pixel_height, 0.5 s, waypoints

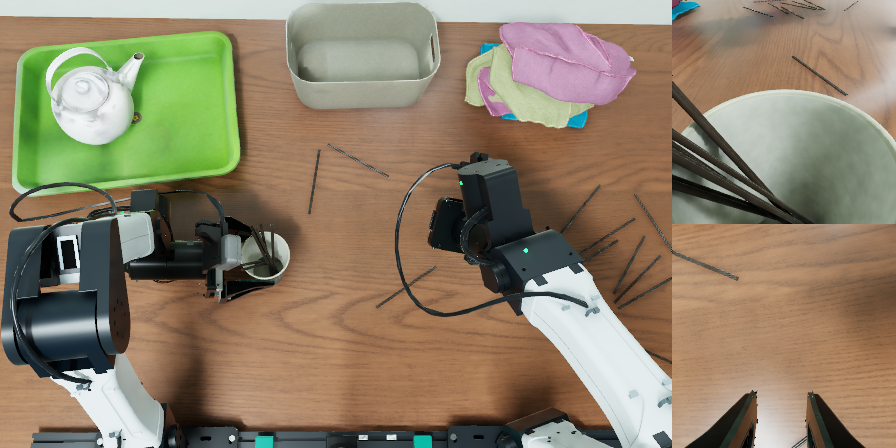R 190 774 282, -12 84 53, 97 21 -11, 21. L -81 840 230, 97 23 7, 7 0 -100, 66. Camera 904, 3 94 33, 100 -3 0

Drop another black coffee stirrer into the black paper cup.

R501194140485515503501 L265261064499500500499
